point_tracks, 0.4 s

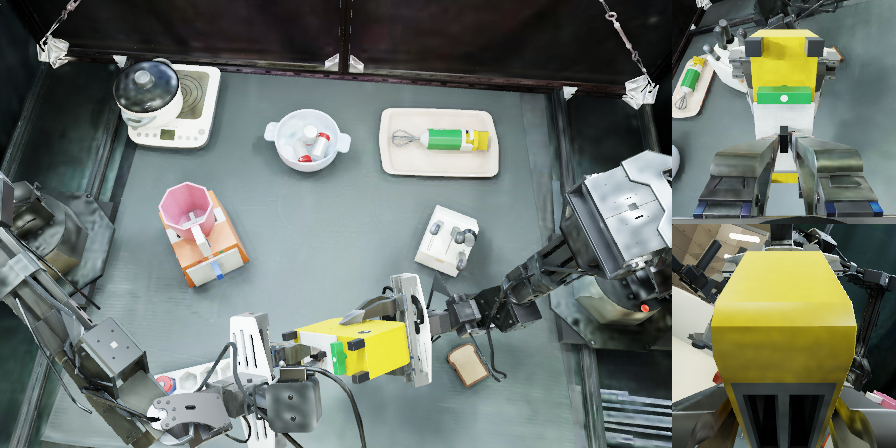R 19 157 708, -93 13 -35, -14 -99 -1, 48. L -28 164 666, 68 -10 73, 13 99 1, 7. Camera 877, 2 -41 -91
0: (429.3, 325.3, 0.750)
1: (353.6, 368.8, 0.708)
2: (346.6, 317.8, 0.707)
10: (234.4, 387.1, 0.578)
11: (315.1, 367.0, 0.666)
12: (312.1, 345.5, 0.666)

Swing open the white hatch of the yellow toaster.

0: (429.2, 325.0, 0.749)
1: (351.2, 352.1, 0.707)
2: (348.7, 334.2, 0.707)
10: (209.9, 386.8, 0.581)
11: (301.6, 368.4, 0.657)
12: (299.2, 349.2, 0.657)
